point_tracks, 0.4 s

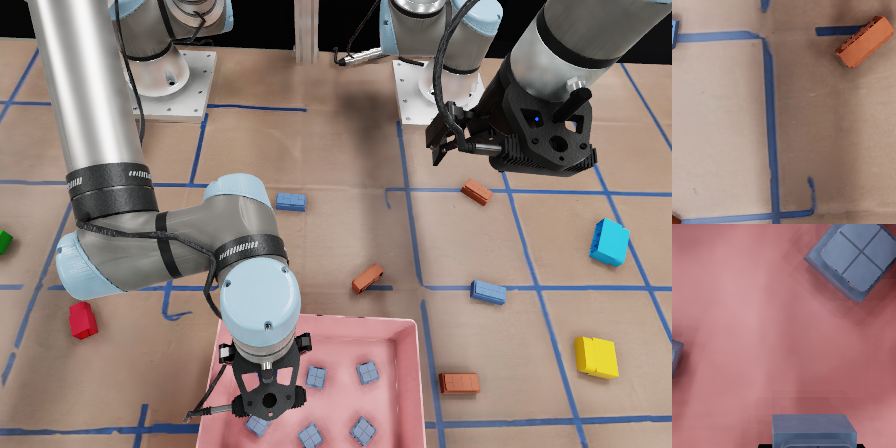R -114 223 630, -14 49 86, -98 8 -20, 32. L 178 -83 521, -12 36 93, -99 -8 -10, 88. Camera 714, 6 -49 -87
0: (265.5, 342.0, 0.527)
1: (282.9, 355.9, 0.635)
2: (251.1, 360.5, 0.625)
10: (514.6, 107.9, 0.409)
11: (428.0, 160.1, 0.515)
12: (503.2, 167.5, 0.526)

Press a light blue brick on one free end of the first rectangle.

0: (262.2, 336.0, 0.493)
1: (271.2, 353.6, 0.598)
2: (258.0, 355.5, 0.594)
10: (514.6, 107.8, 0.409)
11: (428.0, 160.1, 0.515)
12: (503.2, 167.5, 0.526)
